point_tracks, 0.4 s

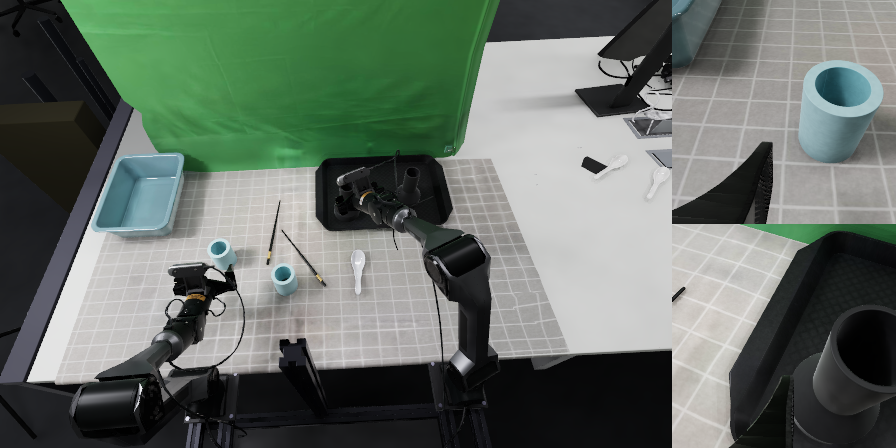R 44 -84 1048, -33 -21 92, 89 -39 23, 79. L -328 123 942, -6 -45 89, 100 -9 3, 95. Camera 950, -2 -54 -84
0: (367.8, 201.4, 0.937)
1: (336.0, 201.7, 1.037)
2: (365.9, 189.1, 1.059)
10: (198.7, 300.0, 0.835)
11: (233.2, 268.8, 0.943)
12: (189.5, 272.8, 0.940)

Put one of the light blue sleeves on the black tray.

0: (367.0, 210.2, 0.887)
1: (332.0, 211.2, 0.983)
2: (362.7, 195.9, 1.009)
10: (198.7, 299.9, 0.835)
11: (233.1, 268.8, 0.943)
12: (189.5, 272.7, 0.940)
